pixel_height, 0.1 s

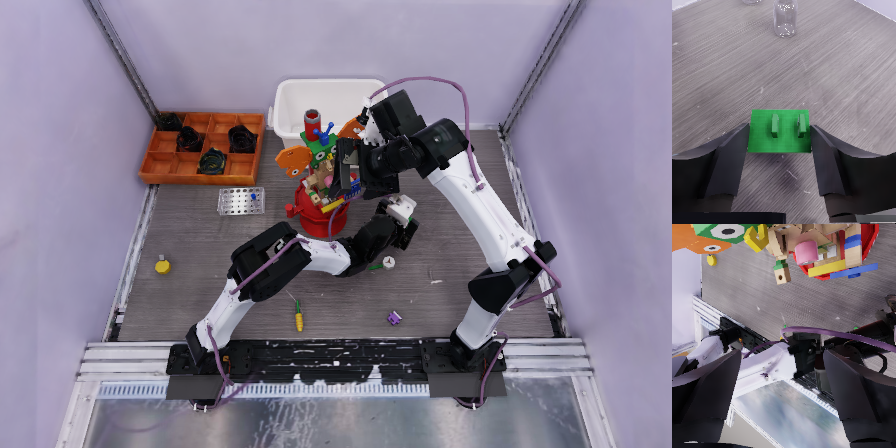R 33 653 450, -56 77 30, 82 49 29, 86. L 187 896 520, 63 23 74, 76 0 -65, 62. Camera 968, 0 87 49, 100 0 0

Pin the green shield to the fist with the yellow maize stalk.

R351191315500500500500 L409239071479523494484
